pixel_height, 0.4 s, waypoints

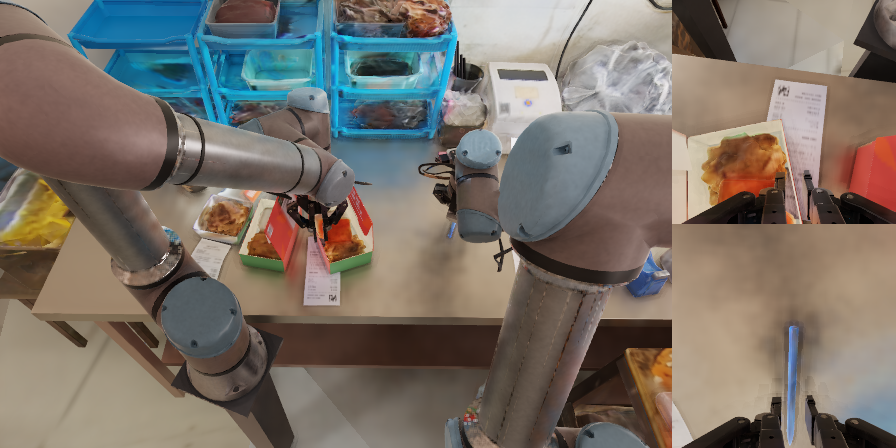R 296 822 669, 14 94 32, -92 0 39, 23. L -41 786 565, 5 94 -32, -99 0 -14, 18. Camera 852, 0 80 60, 100 1 0

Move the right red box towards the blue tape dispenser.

R457213016500500500501 L320242041500500500501
